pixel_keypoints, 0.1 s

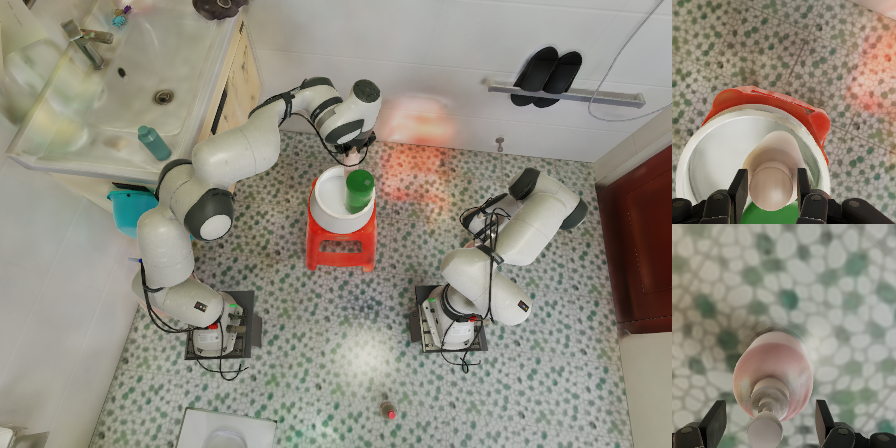R 687 101 1664, 0 38 93, 47 82 -33, 68. L 56 -247 1183, -5 21 98, 95 -27 11, 39. Camera 1727, 0 -37 -93

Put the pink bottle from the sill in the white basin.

R651520511637523509645542512 L519374514518396511513398515
